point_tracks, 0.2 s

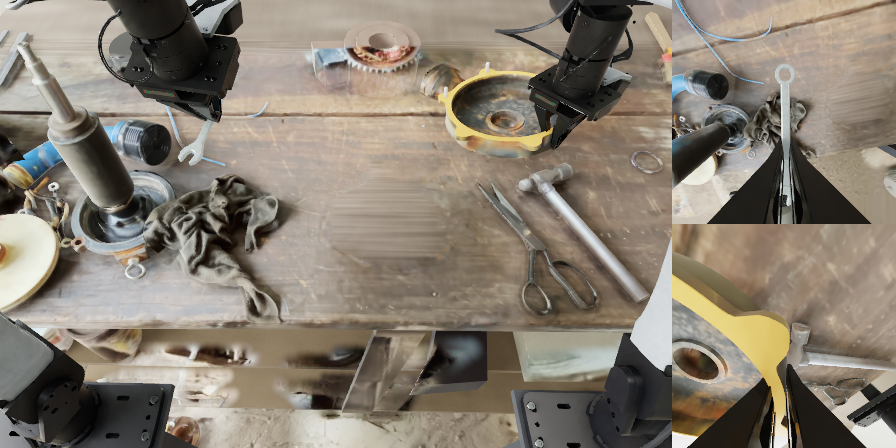R 329 -130 665, 6 64 77, 58 60 -54, 12. L -147 -133 513, 6 34 94, 98 16 -12, 9. Camera 555, -1 -56 -83
0: (583.2, 65.3, 0.572)
1: (544.7, 132.7, 0.673)
2: (562.5, 143.1, 0.656)
10: (166.5, 33.5, 0.401)
11: (221.8, 111.8, 0.512)
12: (198.0, 108.5, 0.515)

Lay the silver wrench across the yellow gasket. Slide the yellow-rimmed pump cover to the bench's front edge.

0: (586.6, 58.0, 0.563)
1: (549.8, 128.8, 0.661)
2: (561.3, 135.4, 0.651)
10: (166.4, 33.3, 0.401)
11: (218.0, 111.1, 0.512)
12: (201.8, 108.8, 0.515)
